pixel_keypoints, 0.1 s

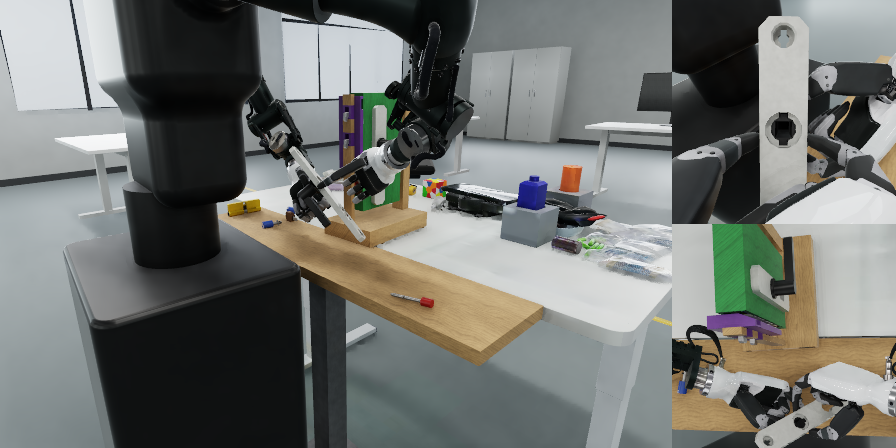R -25 -77 848, -90 38 20, 15 -15 98, 37, tips -3 107 205, -4 165 212, -13 120 143, -34 125 145, -52 130 146. L -49 -68 855, -3 2 -100, 63 78 -1, 23, tips 11 114 205, 12 158 210, 20 120 144, 41 126 145, 59 131 145. Camera 348, -1 -95 -30

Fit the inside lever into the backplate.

R543405500486442522488442479i500500500 L481452499479453498473441498t500500500m500500500
